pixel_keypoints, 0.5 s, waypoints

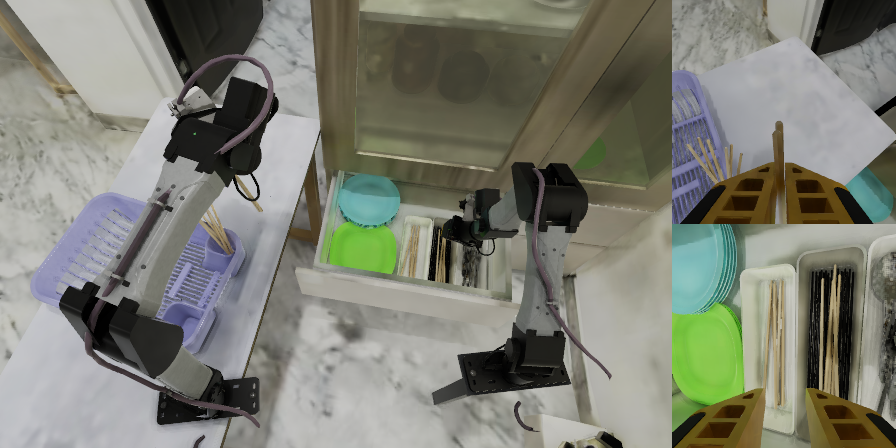R 340 30 1162, -26 10 96, 93 31 22, 24. L -223 -144 711, -48 -26 84, 73 -65 22, 3. Camera 860, -2 -47 -88

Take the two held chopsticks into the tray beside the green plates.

R654498439611495424623504440 L388380455390357467384369477
